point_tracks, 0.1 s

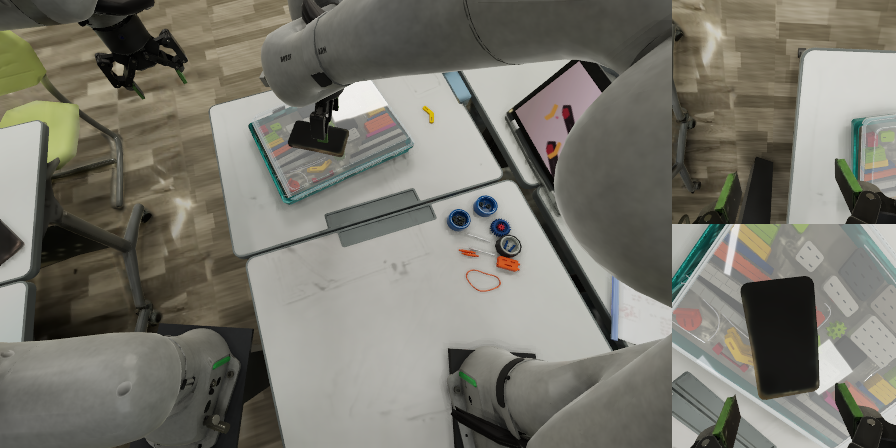R -17 -224 686, 2 35 94, 26 -91 33, 88. L -374 -294 656, 2 34 94, 89 -43 13, 88. Camera 693, -3 -34 -94
0: (325.5, 84.1, 0.573)
1: (322.1, 144.9, 0.668)
2: (334.6, 106.9, 0.703)
10: (127.0, 37.8, 0.544)
11: (187.9, 79.8, 0.664)
12: (139.8, 97.9, 0.649)

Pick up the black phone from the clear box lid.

0: (324.3, 84.4, 0.575)
1: (321.1, 144.9, 0.669)
2: (333.6, 107.0, 0.705)
10: (127.1, 37.6, 0.544)
11: (187.9, 79.7, 0.664)
12: (139.9, 97.8, 0.649)
